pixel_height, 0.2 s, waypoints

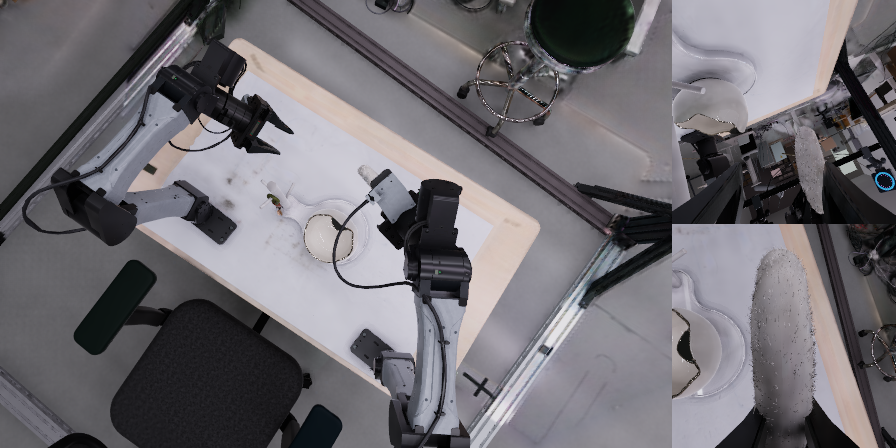R 109 741 121, -21 82 53, 74 -22 63, 17. L -120 793 262, 72 64 -26, 59 -38 71, 50. Camera 1008, 0 99 10, 100 0 0

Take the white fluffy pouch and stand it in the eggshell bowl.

R370215263492488504494 L276139220498496498501
